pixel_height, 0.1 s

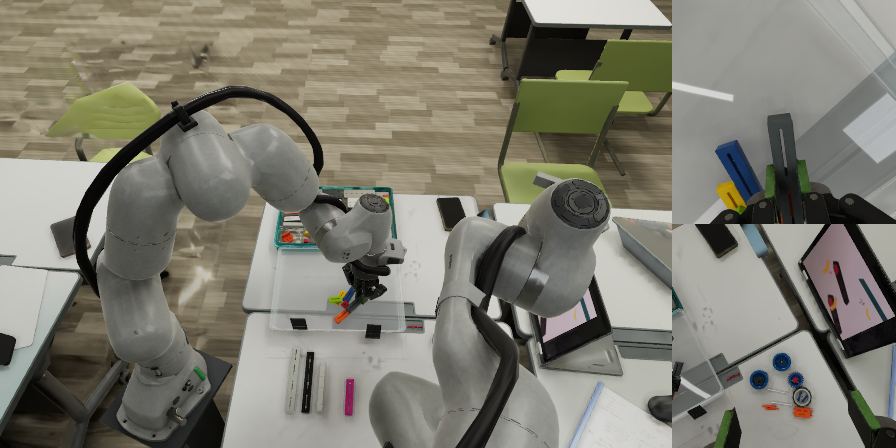R 355 714 566, 16 88 45, 92 2 -38, 87. L 68 1082 725, -5 100 -5, 74 0 -68, 17. Camera 1109, 0 74 68, 100 0 0

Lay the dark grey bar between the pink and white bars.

R522258395500500500501 L362296031500500500483
